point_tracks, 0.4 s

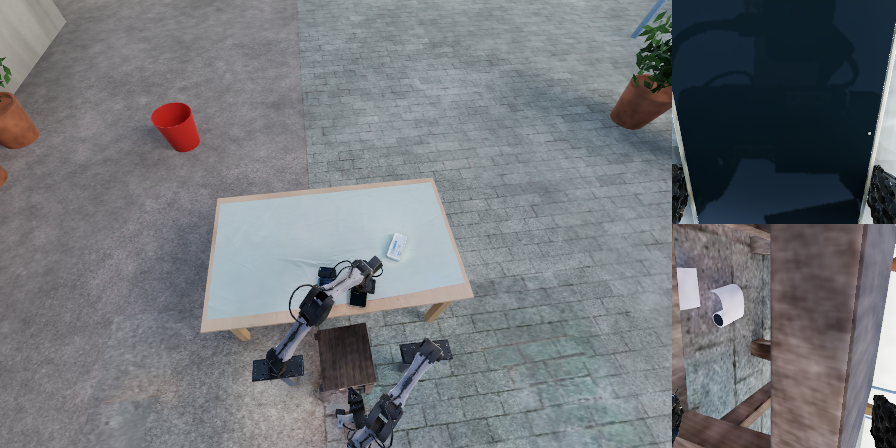R 73 806 1451, -29 -44 85, -8 -87 -48, 93. L 109 300 1441, 1 47 88, 99 14 -9, 87. Camera 1910, 0 -53 -85
0: (360.6, 421.4, 1.349)
1: (352.2, 403.3, 1.478)
2: (350.8, 388.7, 1.424)
10: (361.0, 280.4, 1.335)
11: (370.9, 290.2, 1.437)
12: (348.0, 286.6, 1.446)

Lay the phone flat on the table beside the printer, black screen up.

0: (360.6, 421.4, 1.349)
1: (352.2, 403.4, 1.478)
2: (350.8, 388.7, 1.423)
10: (361.3, 280.5, 1.335)
11: (368.4, 289.9, 1.438)
12: (351.0, 287.1, 1.445)
